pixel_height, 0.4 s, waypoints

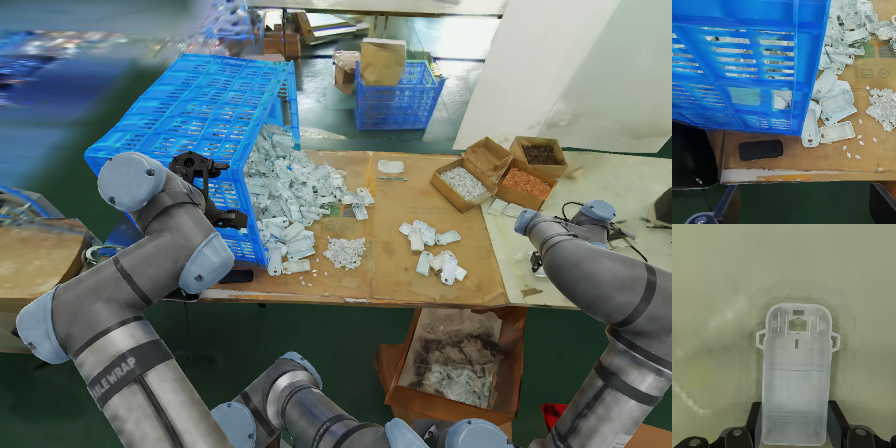R 741 964 584, 0 100 0, 100 0 0, 48. L -244 559 442, 2 88 47, 100 -1 -4, 88. Camera 982, 2 78 63, 100 -2 0

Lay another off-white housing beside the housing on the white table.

R547251114500521501516
